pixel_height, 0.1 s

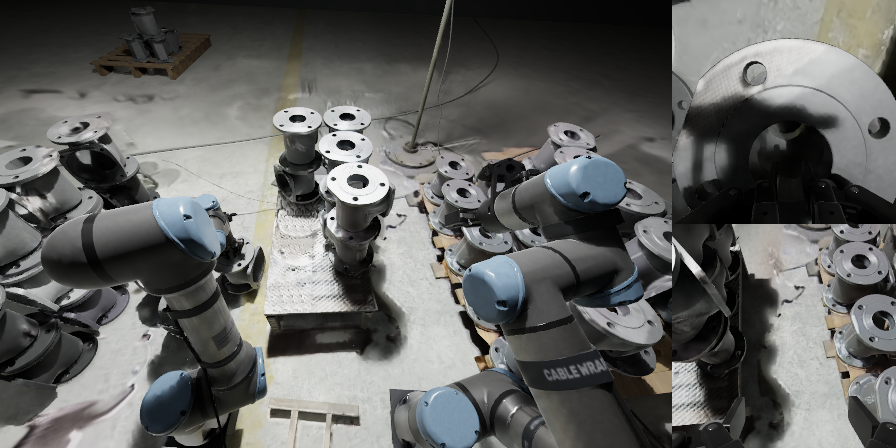R 333 487 406, 0 88 48, 100 2 -3, 87. L -396 921 583, 0 100 0, 95 0 31, 23. Camera 1112, 2 77 64, 100 -3 0

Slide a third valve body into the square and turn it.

R466226626500500500501 L232260190499486500501
